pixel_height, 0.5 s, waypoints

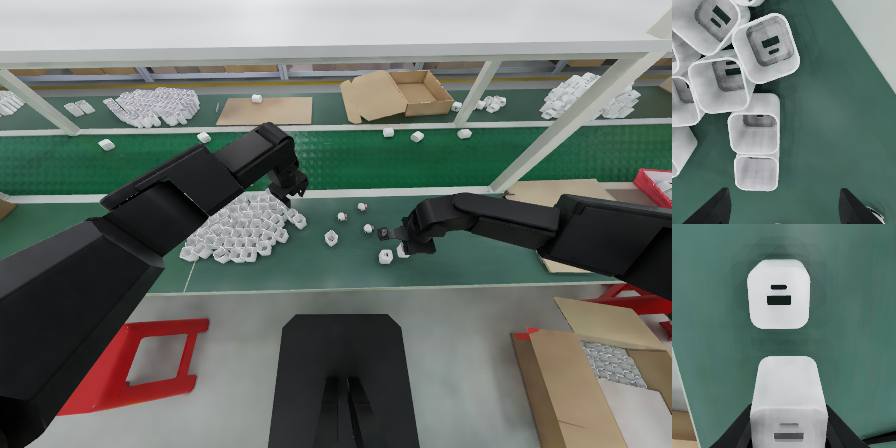R 209 518 219, 0 100 0, -1 0 100, 33. L -142 500 384, 2 100 0, 63 -1 78, 55. Base. Camera 602, 0 86 50, 100 1 0

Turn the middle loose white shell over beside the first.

R407247085500500500494 L292200101500500501501 B500500500
